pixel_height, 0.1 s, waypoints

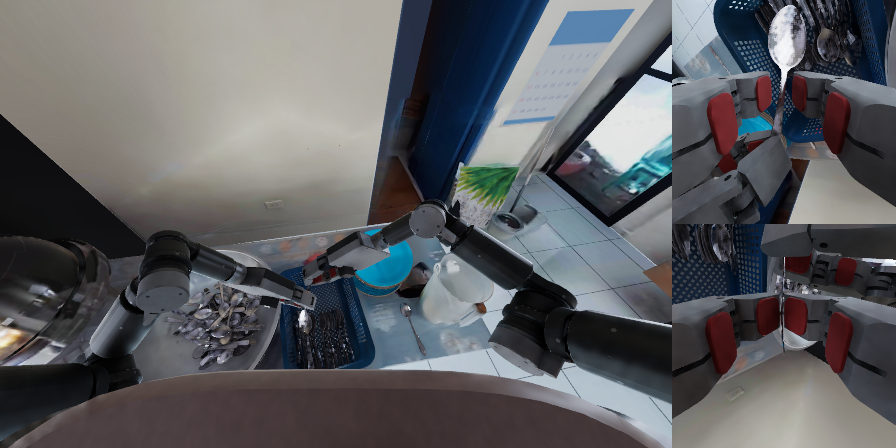R -89 659 313, -72 69 -6, -66 -71 -23, 6. L -90 688 255, 47 88 9, -85 43 31, 28. Base. Head 0 50. Camera 933, 0 77 63, 100 0 0

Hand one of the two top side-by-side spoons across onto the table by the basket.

R308281275501500501499 L306302253500499500503 B500500500
